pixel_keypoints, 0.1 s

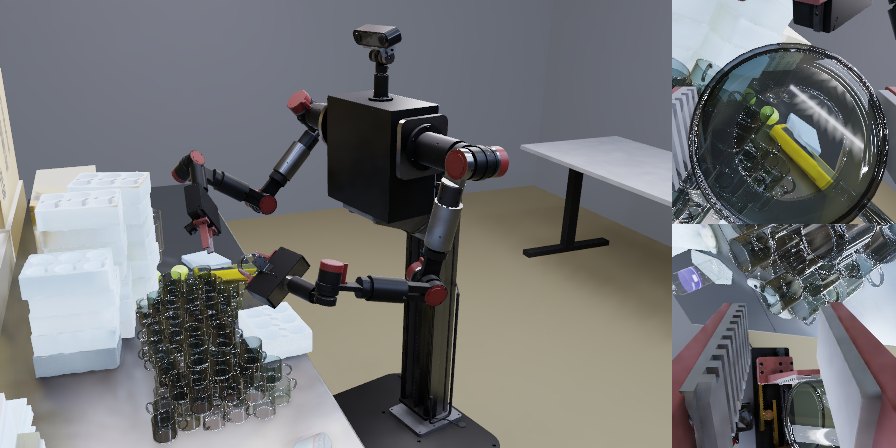R -336 58 1776, 21 83 -51, 21 47 86, 22. L -218 103 1742, -67 -23 71, 60 -72 33, 54. Base. Camera 964, 0 -94 -34

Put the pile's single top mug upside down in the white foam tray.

R367480495369533496374544501 L445580497426552500410579501
